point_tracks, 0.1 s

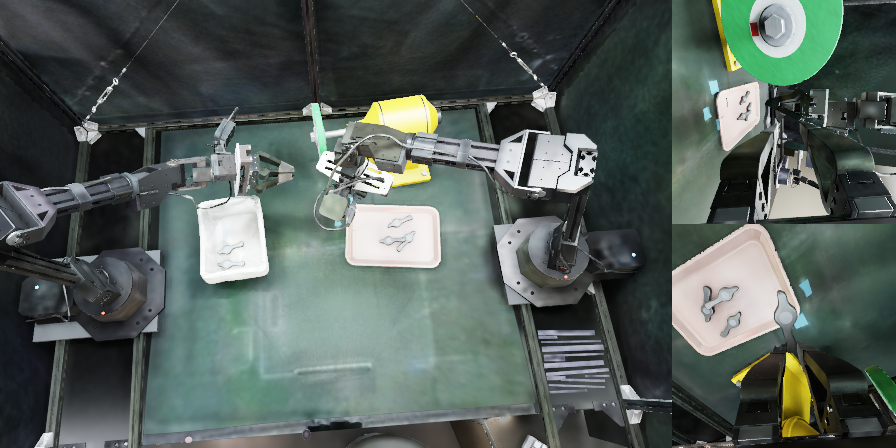R 43 -65 994, 5 37 93, -91 -37 20, 11. L -96 -106 942, 96 -7 29, 24 -39 -89, 22. Camera 1044, -1 -32 -95
0: (355.1, 166.8, 0.883)
1: (362.7, 196.4, 0.991)
2: (349.4, 191.3, 0.997)
10: (229.9, 174.8, 0.908)
11: (291.0, 167.6, 0.924)
12: (287.9, 177.6, 0.961)

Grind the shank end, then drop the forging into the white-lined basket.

0: (351.7, 154.7, 0.862)
1: (355.2, 186.5, 0.970)
2: (347.5, 181.6, 0.975)
10: (232.0, 176.2, 0.912)
11: (292.6, 167.4, 0.921)
12: (290.7, 177.7, 0.959)
